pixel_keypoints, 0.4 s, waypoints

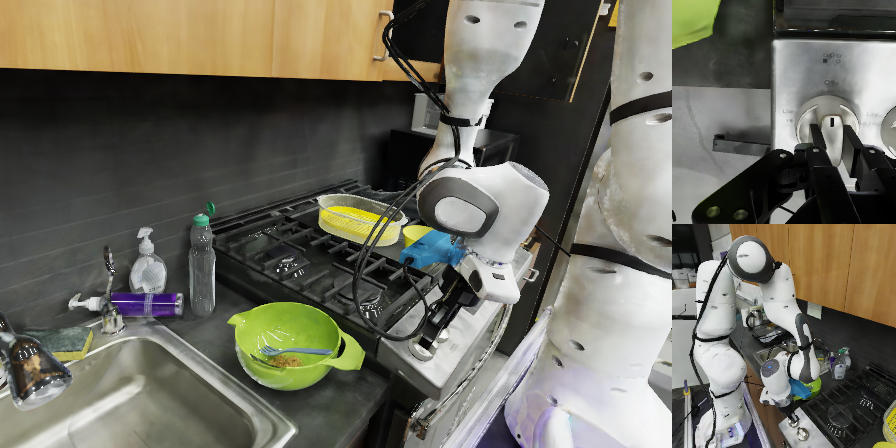R 170 211 745, -32 82 47, 57 -23 79, 19. Camera 522, 11 -92 -38

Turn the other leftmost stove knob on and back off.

R622597497588678495597662501
